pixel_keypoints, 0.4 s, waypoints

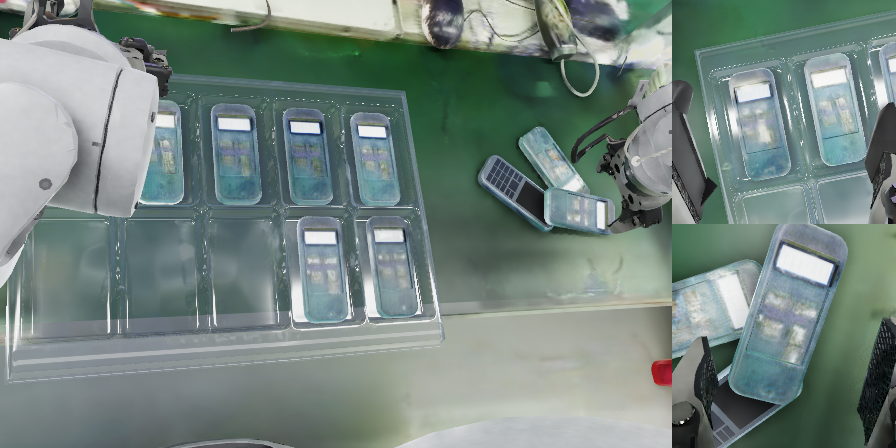R 367 -37 837, 12 18 98, 33 92 -21, 73. L -193 -148 538, -20 -41 89, 94 16 29, 77. Camera 704, 33 -31 -89

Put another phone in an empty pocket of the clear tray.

R810420513767407511793509509 L252283500328258499214219501
